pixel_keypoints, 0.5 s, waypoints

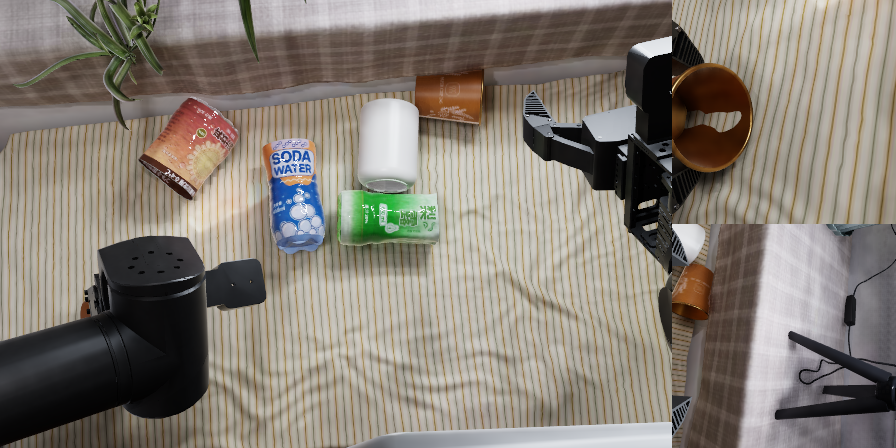R 238 -141 842, -20 -60 78, 97 -25 6, 94. L -248 108 993, -33 19 93, 19 97 -13, 65. Camera 1011, 0 -27 -96

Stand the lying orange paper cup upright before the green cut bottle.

L300623429315683445299578441
